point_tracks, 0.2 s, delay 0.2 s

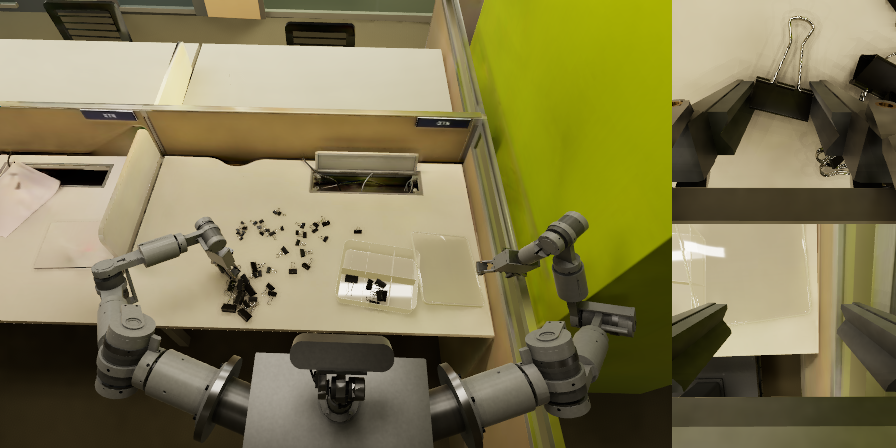R 497 156 1288, -3 32 95, 100 9 0, 74. L -412 189 1566, 0 54 84, 85 44 -28, 40. Camera 1437, 1 -54 -84
0: (509.8, 264.8, 1.174)
1: (478.4, 272.0, 1.288)
2: (508.1, 274.7, 1.288)
10: (221.4, 258.5, 1.465)
11: (234.9, 276.8, 1.558)
12: (222.7, 269.3, 1.574)

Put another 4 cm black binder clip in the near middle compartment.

0: (509.8, 264.8, 1.174)
1: (478.4, 272.1, 1.287)
2: (508.1, 274.7, 1.288)
10: (220.0, 256.0, 1.448)
11: (232.5, 274.0, 1.542)
12: (222.4, 267.8, 1.556)
